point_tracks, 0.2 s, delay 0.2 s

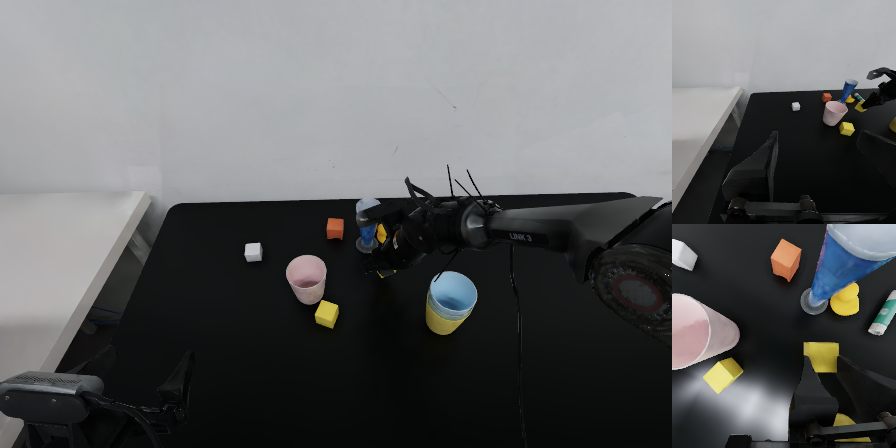R 104 75 676, -12 36 93, 91 -34 24, 31. L -233 169 427, 11 -47 87, 99 3 -11, 100. Camera 629, -4 -66 -75
0: (407.6, 243.8, 0.565)
1: (377.2, 267.2, 0.669)
2: (400.1, 257.7, 0.682)
10: (72.6, 465.5, 0.322)
11: (193.9, 364.0, 0.421)
12: (103.0, 356.9, 0.433)

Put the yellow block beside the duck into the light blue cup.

0: (443.2, 213.5, 0.475)
1: (407.2, 250.9, 0.577)
2: (429.6, 240.8, 0.588)
10: (72.5, 465.4, 0.322)
11: (193.9, 363.9, 0.421)
12: (103.0, 356.8, 0.433)
